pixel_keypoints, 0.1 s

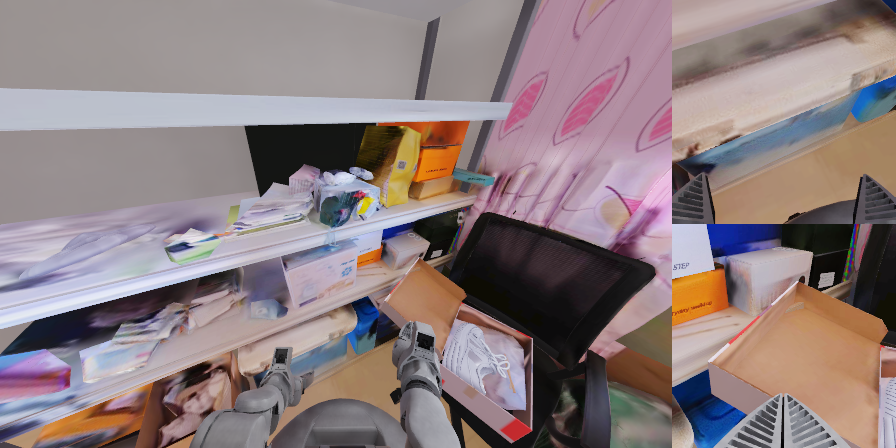R 233 317 581, 31 -1 95, 94 17 -30, 0. L -140 496 618, 1 47 88, 100 1 -1, 119. Base. Camera 891, 0 -87 -50

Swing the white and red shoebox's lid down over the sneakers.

R577691509570652507577655507 L449740500 B500500500
